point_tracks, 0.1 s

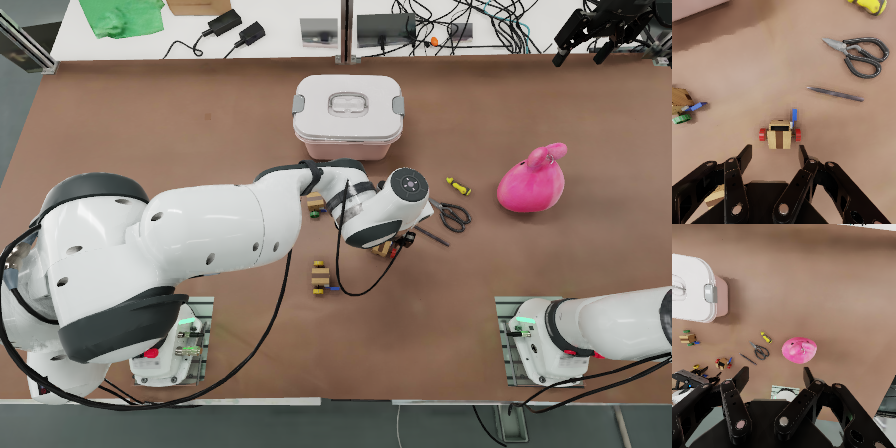R 502 -334 638, 0 44 90, 99 -10 5, 84. L 132 46 861, 1 32 95, 94 33 -12, 71. Camera 932, -1 -32 -95
0: (625.7, 0.5, 0.531)
1: (553.0, 65.5, 0.636)
2: (600.4, 62.0, 0.641)
10: (389.8, 226.9, 0.748)
11: (398.6, 245.8, 0.856)
12: (367.6, 234.8, 0.867)

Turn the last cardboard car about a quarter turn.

0: (625.8, 0.5, 0.531)
1: (552.8, 65.5, 0.636)
2: (600.6, 62.0, 0.641)
10: (390.5, 226.3, 0.758)
11: (399.5, 245.0, 0.866)
12: (368.6, 234.1, 0.877)
